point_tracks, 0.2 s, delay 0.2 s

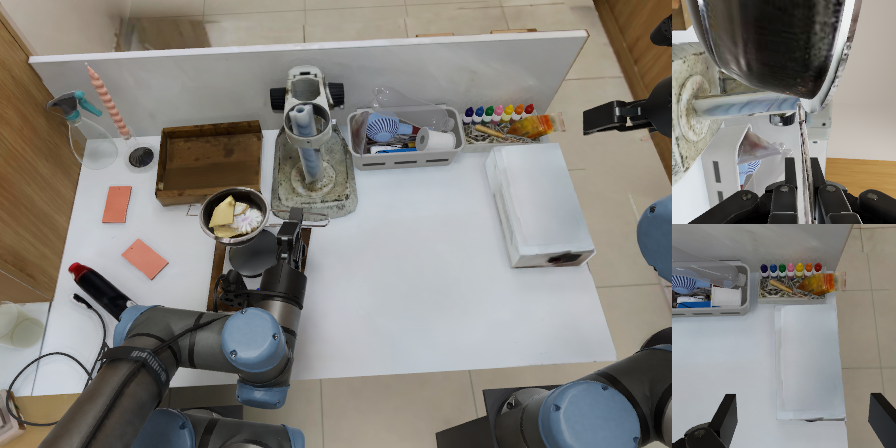R 392 -135 680, -3 0 100, 100 -4 3, 87. L -70 -13 868, 12 -85 51, -3 -51 -86, 10. Camera 954, -1 -44 -90
0: (680.8, 106.4, 0.560)
1: (579.5, 128.5, 0.679)
2: (655.3, 125.5, 0.682)
10: (284.8, 278.1, 0.807)
11: (295.6, 212.1, 0.855)
12: (297.2, 221.2, 0.881)

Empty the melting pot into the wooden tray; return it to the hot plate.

10: (256.6, 253.0, 0.777)
11: (279.6, 194.5, 0.842)
12: (280.1, 202.1, 0.858)
